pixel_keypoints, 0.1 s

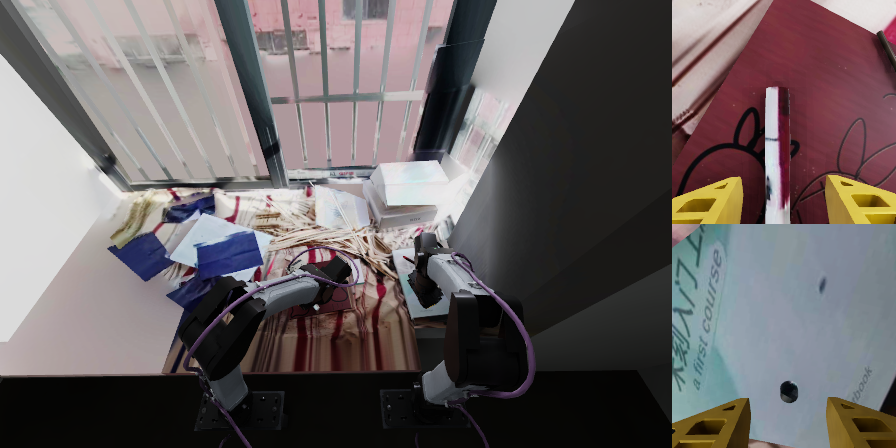R 264 215 807, 18 55 81, 36 73 -58, 34. L -91 213 834, -30 22 93, 77 -52 37, 39. Camera 821, -2 -63 -78

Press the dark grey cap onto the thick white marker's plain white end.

R589586515580595516591622509 L480608519478600514465613518
